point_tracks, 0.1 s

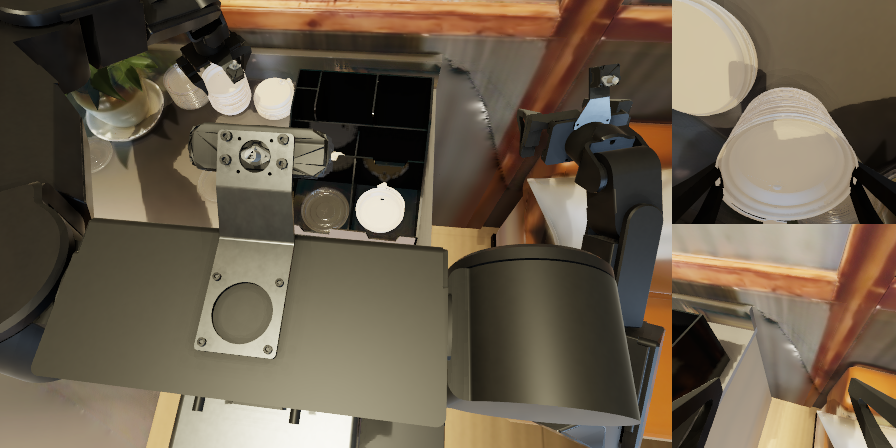R 334 -173 660, -9 -64 76, 99 -15 0, 99. L -238 -308 914, 5 41 91, -78 58 -22, 89. Base. Camera 773, -7 -40 -92
0: (598.2, 151.7, 0.569)
1: (515.9, 117.1, 0.661)
2: (593.2, 105.2, 0.660)
10: (204.9, 32.6, 0.804)
11: (201.5, 91.8, 0.902)
12: (244.6, 65.8, 0.926)
base: (0.000, 0.000, 0.000)

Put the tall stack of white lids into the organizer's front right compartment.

0: (598.0, 151.8, 0.569)
1: (515.8, 117.2, 0.661)
2: (593.0, 105.2, 0.660)
10: (199.3, 26.5, 0.783)
11: (197.3, 87.2, 0.881)
12: (239.7, 61.5, 0.904)
